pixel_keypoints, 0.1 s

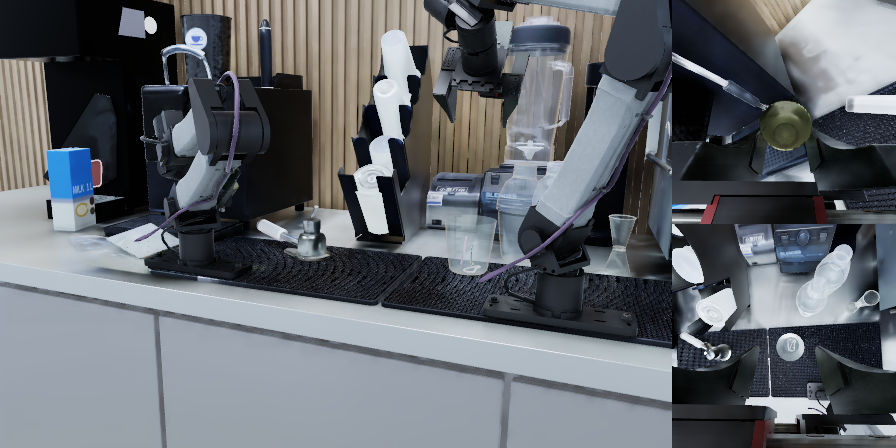R 248 -189 997, 28 46 84, 90 18 -40, 86. L -254 -71 1271, 45 10 88, 63 66 -40, 53. Camera 306, 0 -98 -21

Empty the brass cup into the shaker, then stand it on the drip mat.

R636267500611334501675343499 L336442509380453512372440499
